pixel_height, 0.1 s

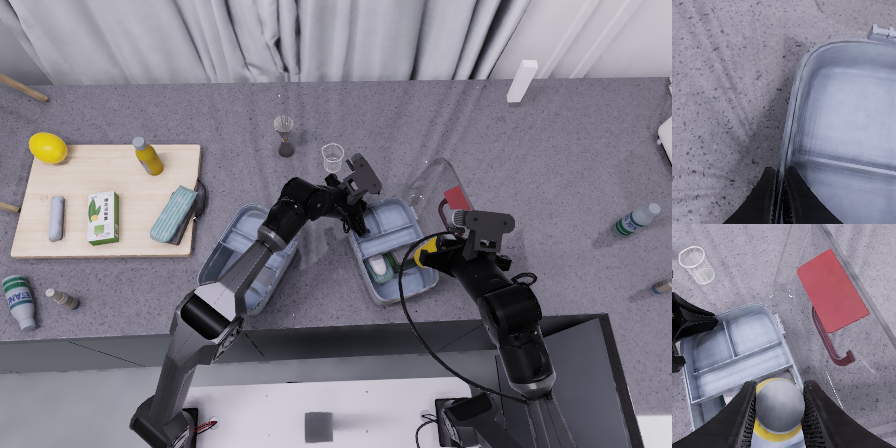R 219 757 283, -13 72 68, 98 17 0, 24. L 92 924 422, 52 80 29, 48 0 -88, 5. Camera 1013, 3 92 38, 100 -4 0

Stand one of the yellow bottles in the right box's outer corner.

R437250213495489481476 L363207089500500500495
